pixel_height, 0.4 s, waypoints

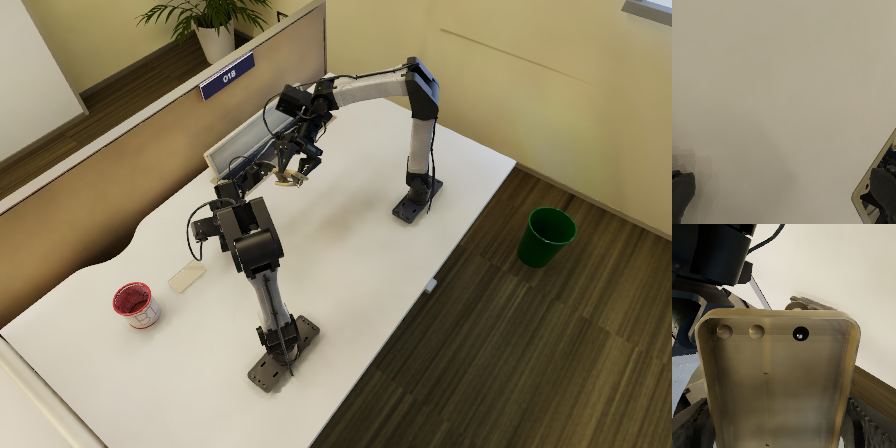R -114 865 799, -33 43 -84, 65 75 13, 52. L -322 1051 761, -43 78 45, -26 -58 77, 81. Camera 1095, 0 81 59, 100 0 0

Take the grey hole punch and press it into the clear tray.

R299155276468505502489 L231201118536532518501
